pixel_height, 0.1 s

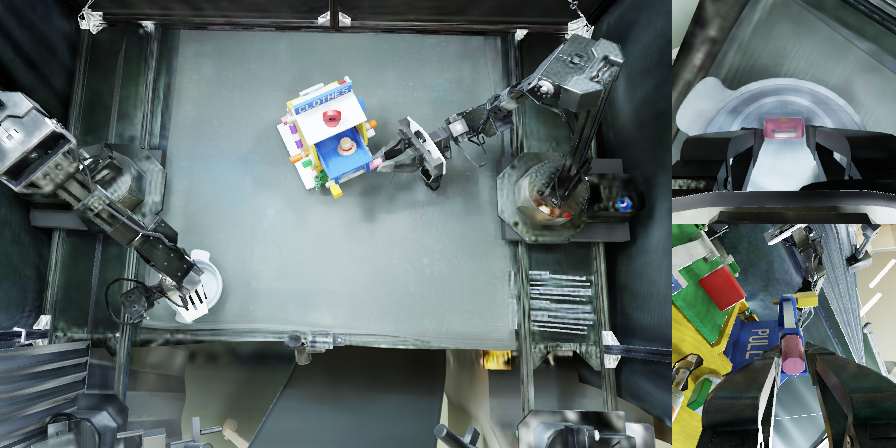R 94 923 303, -90 0 -43, 38 -46 -80, 14. L -309 1041 55, -23 97 -12, -49 -1 87, 33. Camera 1064, 1 98 19, 100 -1 0

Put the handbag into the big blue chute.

R379163141500500500486 L189290023501501501484
